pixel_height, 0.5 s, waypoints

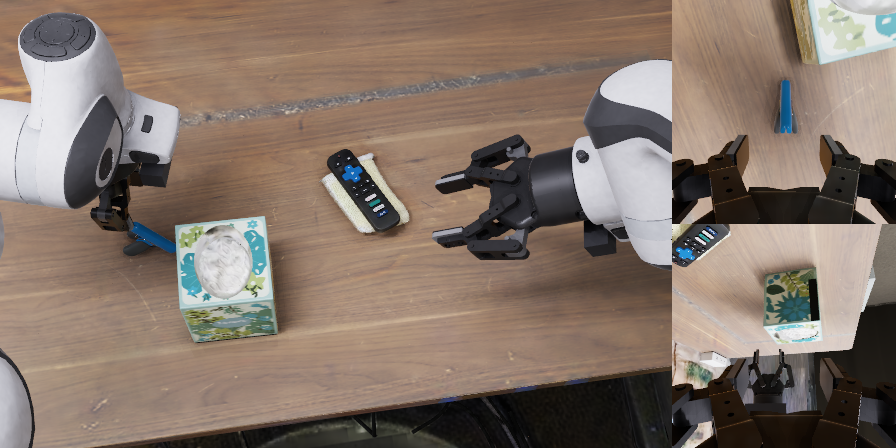R 123 868 445, -82 57 9, -10 0 -99, 54. L -260 994 525, -1 100 0, -11 0 -99, 54. Camera 1133, 0 90 44, 100 0 0

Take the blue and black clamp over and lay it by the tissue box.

R449211265500500500501 L127197149500500499501
